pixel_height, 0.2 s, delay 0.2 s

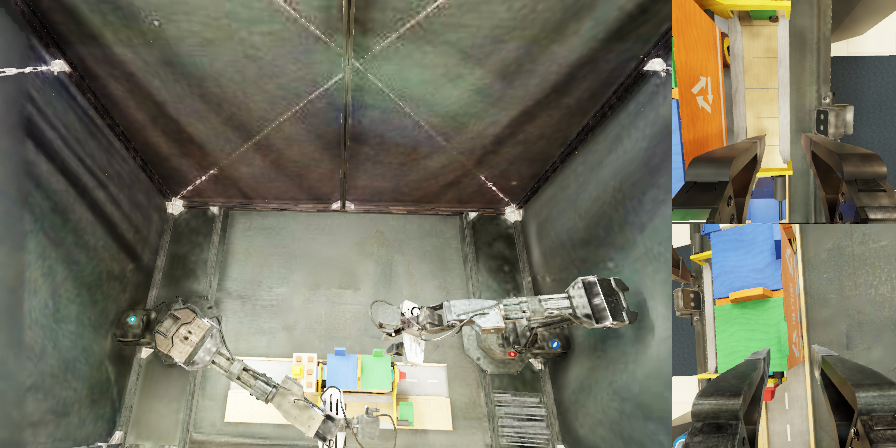R 126 1028 160, -57 80 -17, 6 25 97, 32. L 9 1101 -17, 27 96 -2, -5 -1 -100, 33. Camera 1240, 0 90 44, 100 0 0

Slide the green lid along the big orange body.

R386346213500499502499 L340422140500499499501
